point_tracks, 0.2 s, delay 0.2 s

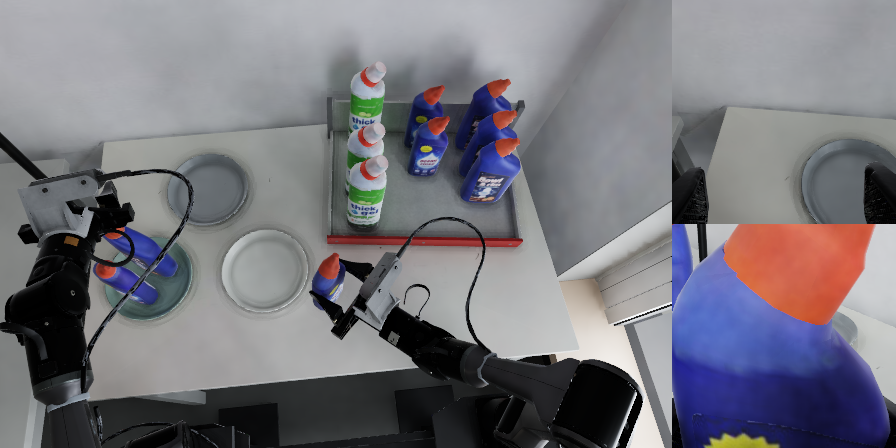R -12 97 823, -80 -45 40, 58 -74 33, 68. L -365 -42 699, -21 -61 76, 97 -22 9, 65. Camera 974, 0 -39 -92
0: (387.6, 316.6, 0.775)
1: (313.9, 300.6, 0.808)
2: (343.7, 260.6, 0.837)
10: (69.9, 248.8, 0.607)
11: (117.3, 189.6, 0.703)
12: (58.3, 201.9, 0.695)

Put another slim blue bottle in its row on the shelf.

0: (409.2, 304.8, 0.787)
1: (345.8, 272.9, 0.835)
2: (371.6, 249.4, 0.853)
10: (69.8, 248.6, 0.608)
11: (117.7, 189.4, 0.703)
12: (57.9, 201.9, 0.696)
